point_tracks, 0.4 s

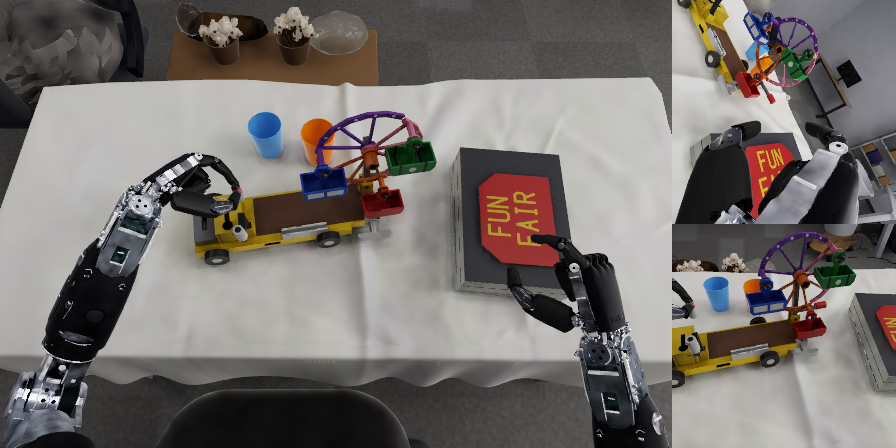R 257 44 608, -60 -60 52, 37 -79 -49, 47, tips 28 6 146, 17 74 142, 2 26 75, -14 30 76, -32 34 79. L -151 -53 689, 86 6 51, -19 -88 43, 12, tips -16 31 138, -5 67 135, 6 33 70, 22 35 69, 39 39 69. Camera 772, 0 -42 -91
0: (608.4, 320.3, 0.546)
1: (512.8, 274.8, 0.624)
2: (541.3, 237.4, 0.592)
3: (0.028, 0.006, 0.146)
4: (0.017, 0.074, 0.142)
5: (0.002, 0.026, 0.075)
6: (-0.014, 0.030, 0.076)
7: (-0.032, 0.034, 0.079)
10: (153.3, 180.2, 0.627)
11: (236.0, 180.4, 0.696)
12: (238.0, 198.3, 0.682)
13: (-0.016, 0.031, 0.138)
14: (-0.005, 0.067, 0.135)
15: (0.006, 0.033, 0.070)
16: (0.022, 0.035, 0.069)
17: (0.039, 0.039, 0.069)

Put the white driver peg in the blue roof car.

0: (608.4, 320.3, 0.546)
1: (512.0, 275.7, 0.625)
2: (542.1, 236.4, 0.591)
3: (0.028, 0.007, 0.146)
10: (166.5, 174.5, 0.618)
11: (249.6, 178.3, 0.683)
12: (251.0, 189.7, 0.675)
